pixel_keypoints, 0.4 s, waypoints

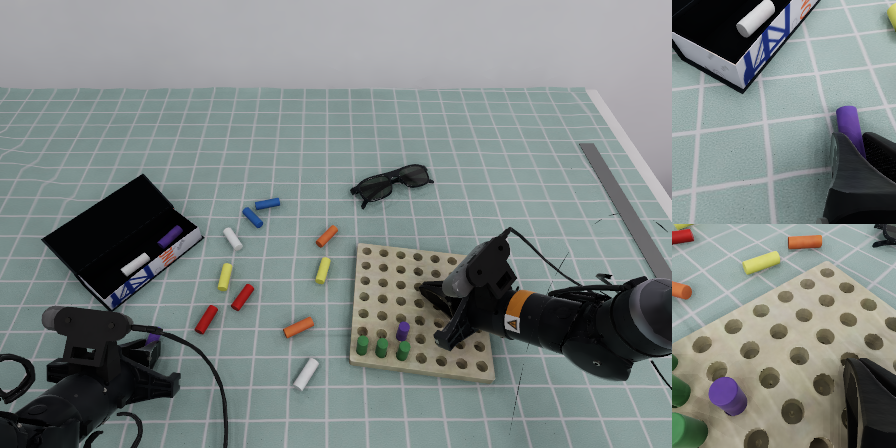R 131 93 608, -62 -10 78, 69 -55 47, 0. L -241 160 558, 8 -13 99, 99 10 -7, 12. Camera 554, 2 -63 -78

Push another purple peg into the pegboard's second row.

R673635501590611503598597503 L268746455343675461328676464
